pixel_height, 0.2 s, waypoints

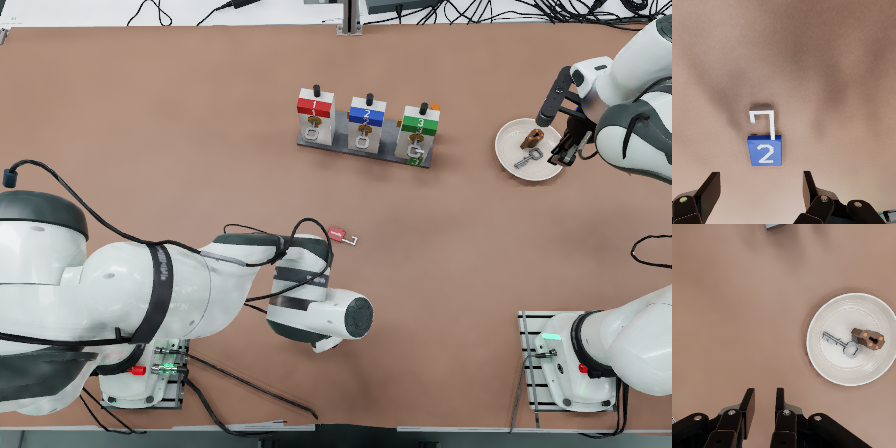R 462 780 414, 1 100 0, 50 -1 86, 22. L -145 995 135, -48 86 19, -39 -2 -92, 72. Camera 1043, -2 95 32, 100 2 0

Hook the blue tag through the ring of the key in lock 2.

R556156264500500500501 L282301023501498498499
